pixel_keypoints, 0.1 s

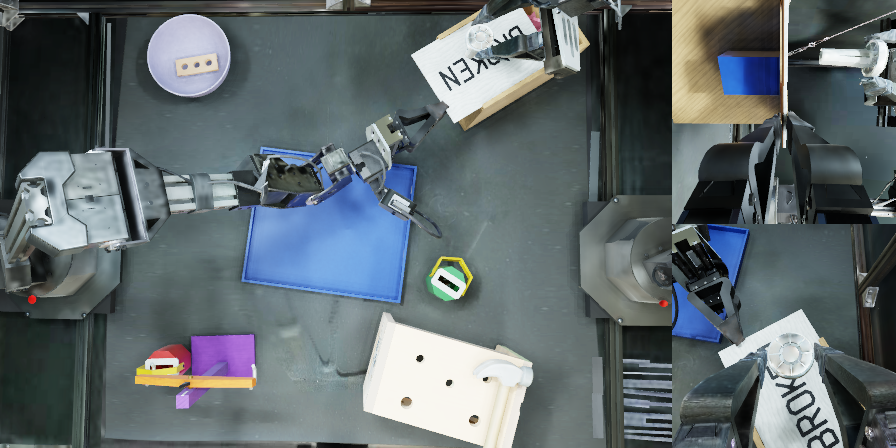R 186 -237 649, -72 11 69, -8 -99 8, 34. L 150 -163 736, 88 -47 0, -3 -7 -100, 2. Camera 853, -3 -7 -100

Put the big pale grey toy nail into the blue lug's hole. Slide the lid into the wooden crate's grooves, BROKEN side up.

R743164500647247501643198499 L530388502605327505602333499
